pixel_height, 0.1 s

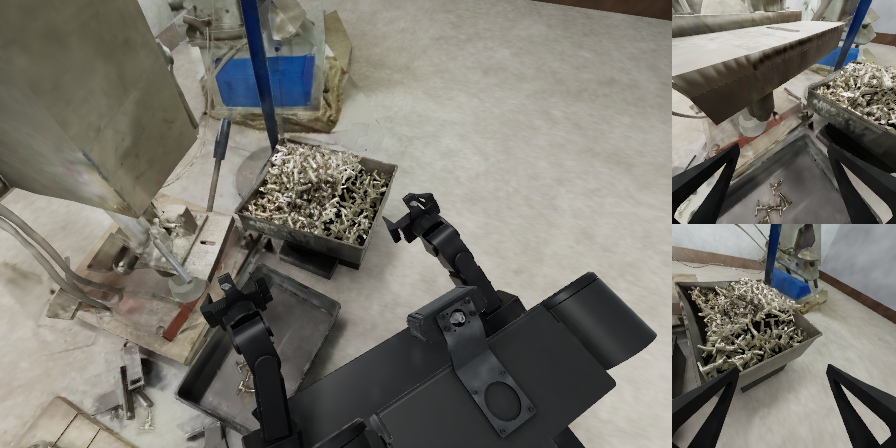R 175 742 552, -44 36 82, 79 -28 55, 99. L -246 747 324, -48 39 79, 86 2 52, 99. Camera 1146, 0 83 56, 100 0 0

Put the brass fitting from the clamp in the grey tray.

R399209403500495498460 L235285407499503500460
